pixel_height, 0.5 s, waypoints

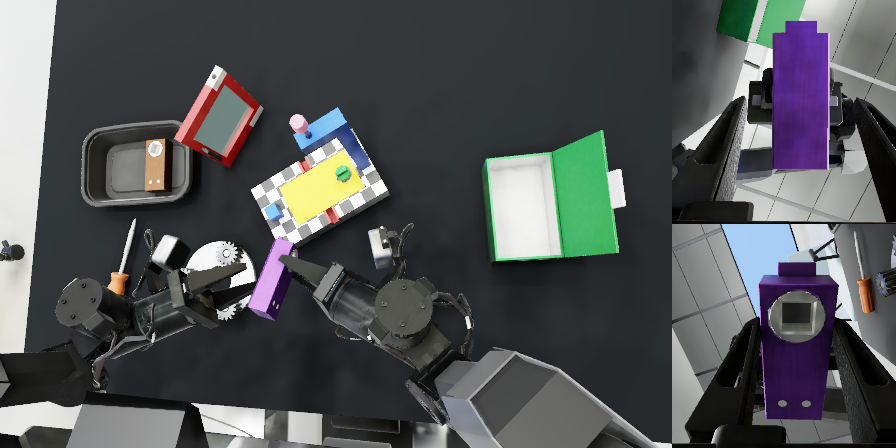R -186 551 10, -88 13 47, -4 94 -33, 40. L -245 545 -6, 90 18 38, 5 -94 33, 61. Camera 730, -22 97 11, 98 22 0

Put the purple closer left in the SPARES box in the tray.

R290267181500500500460 L270270185501500499501
